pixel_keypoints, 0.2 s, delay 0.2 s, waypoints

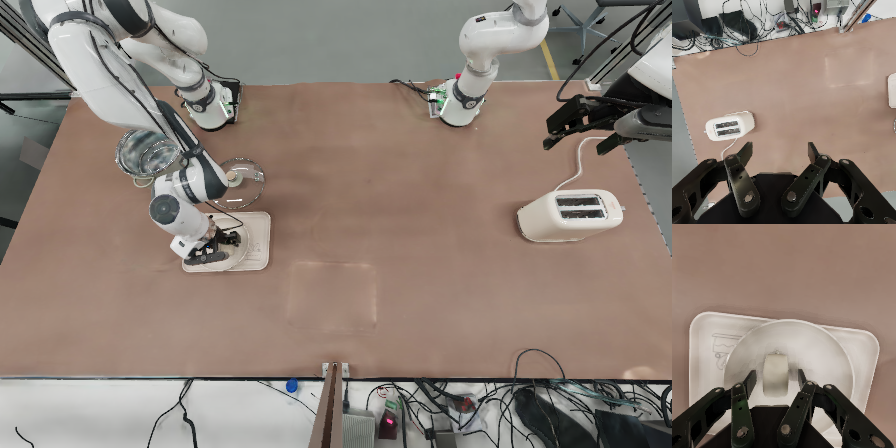R -391 77 945, 2 32 95, -98 19 -5, 66. L 429 -138 484, 3 36 93, -99 -11 8, 84. Camera 935, -2 -34 -94

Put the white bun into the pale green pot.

R376518501399531499384535501 L800307500
